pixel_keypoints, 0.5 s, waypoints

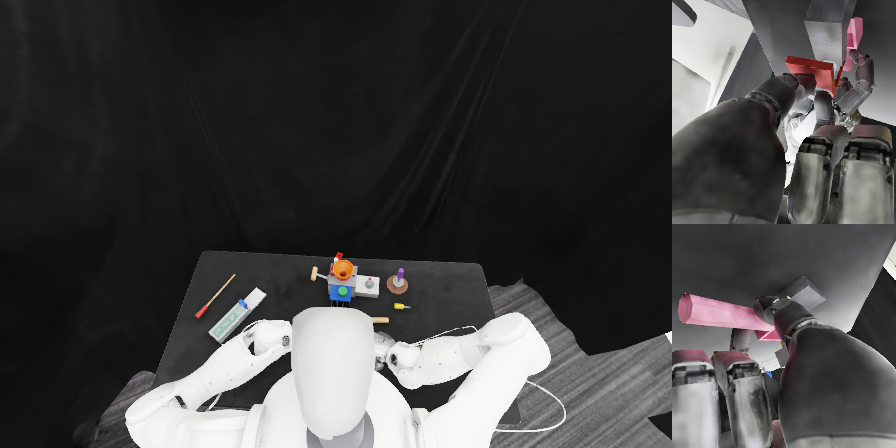R 72 451 1146, -50 61 62, 23 78 -58, 13, tips -30 -83 197, -30 -104 196, -19 -75 100, -1 -79 94, 18 -86 82. L -10 407 1069, 51 69 50, 64 -70 31, 7, tips -39 87 192, -39 101 192, -27 76 99, -7 78 93, 13 87 85. Camera 1209, 0 -64 -77

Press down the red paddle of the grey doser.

R541679500521695497521704503t500500500 L476665505499691503495698506i500500500
